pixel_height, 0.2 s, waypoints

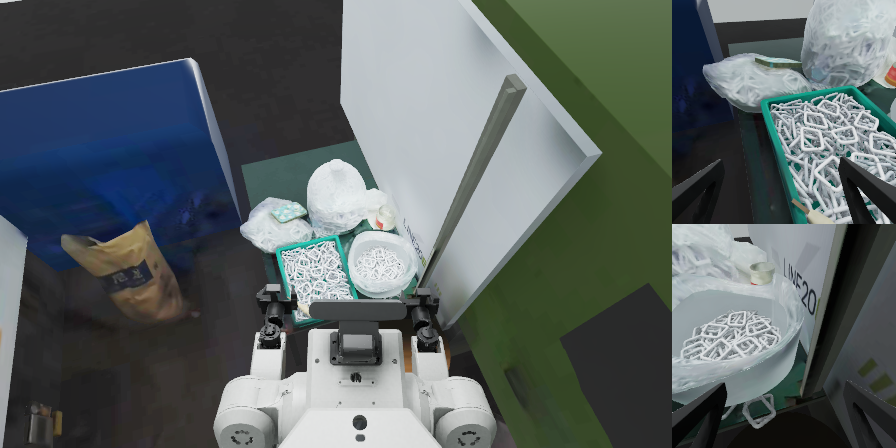R 291 1345 555, -1 38 92, 100 1 1, 89. L -187 1330 565, 3 35 94, 100 -2 -2, 89. Camera 1509, 1 85 53, 100 -1 0

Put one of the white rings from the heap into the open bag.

L282287177498502501500
